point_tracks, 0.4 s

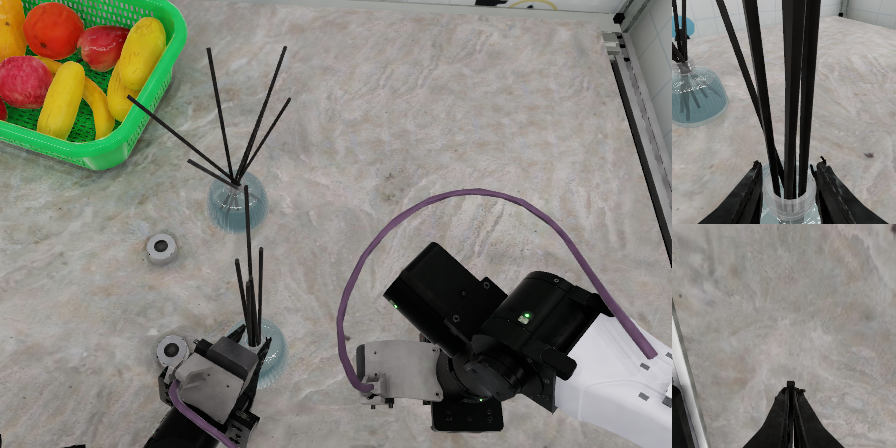R 109 174 640, -12 40 91, -1 -91 41, 3. L -91 127 640, 44 -66 61, 88 46 -13, 28. Camera 708, 9 -45 -89
0: (475.8, 366.8, 0.531)
1: (439.7, 399.3, 0.635)
2: (438.1, 377.3, 0.644)
10: (183.0, 443.9, 0.566)
11: (270.0, 355.2, 0.636)
12: (230.8, 332.9, 0.643)

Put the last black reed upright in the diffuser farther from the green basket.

0: (493.7, 335.3, 0.440)
1: (405.4, 375.3, 0.534)
2: (404.7, 352.6, 0.542)
10: (182.9, 443.8, 0.566)
11: (265.7, 352.8, 0.637)
12: (234.8, 335.2, 0.642)
